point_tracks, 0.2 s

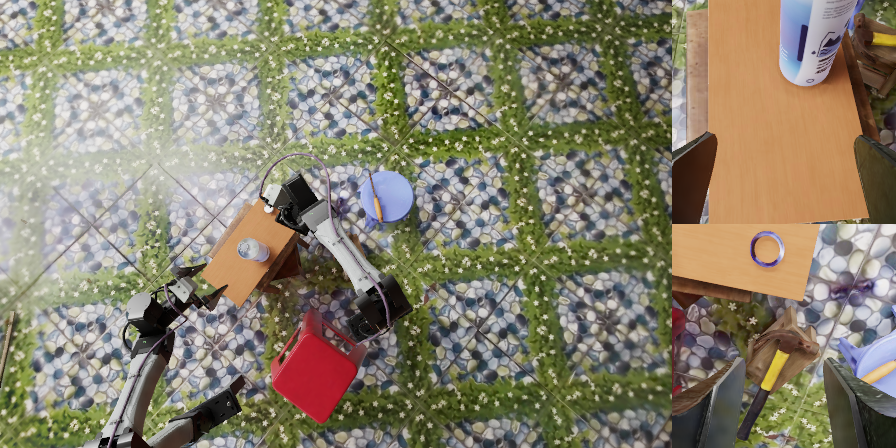R -104 -19 996, -43 -2 90, 39 -90 17, 50. L -359 154 965, 63 -64 44, 75 65 -13, 87. Camera 1483, 0 -17 -99
0: (316.8, 218.0, 0.888)
1: (296.8, 228.3, 0.990)
2: (306.3, 207.4, 1.002)
10: (178.7, 307.3, 0.913)
11: (226.1, 289.0, 0.959)
12: (200.6, 264.4, 0.972)

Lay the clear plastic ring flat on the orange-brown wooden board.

0: (317.6, 217.2, 0.880)
1: (295.7, 227.1, 0.980)
2: (304.8, 205.7, 0.991)
10: (178.7, 307.4, 0.913)
11: (226.1, 289.1, 0.958)
12: (200.6, 264.5, 0.972)
